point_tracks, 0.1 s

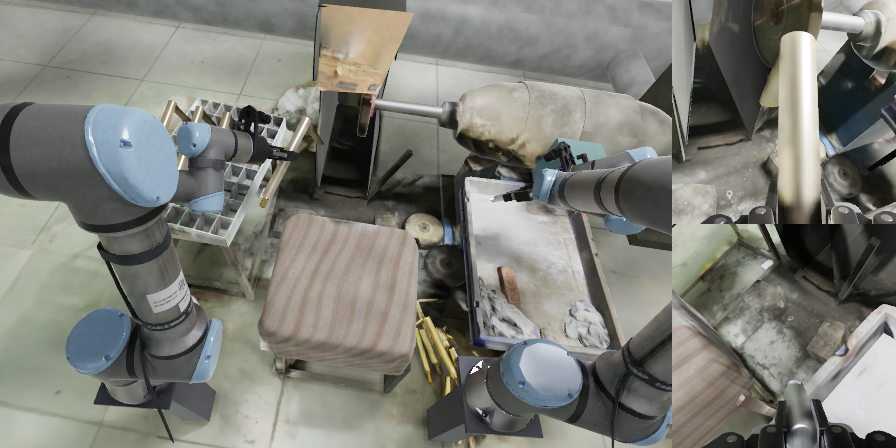R 481 -77 1071, -61 17 77, 71 -30 63, 20. L -125 -189 1067, 59 -3 81, 79 25 -56, 28. Camera 1033, 3 -56 -82
0: (555.2, 185.3, 0.979)
1: (506.6, 198.1, 1.059)
2: (512.8, 194.4, 1.084)
10: (258.0, 150.0, 0.970)
11: (296.9, 156.7, 1.054)
12: (284.3, 154.0, 1.081)

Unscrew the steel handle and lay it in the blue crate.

0: (568.0, 212.0, 1.018)
1: (521.9, 214.8, 1.110)
2: (525.2, 211.6, 1.120)
10: (232.5, 132.5, 0.983)
11: (265.2, 139.4, 1.085)
12: (259.5, 139.7, 1.094)
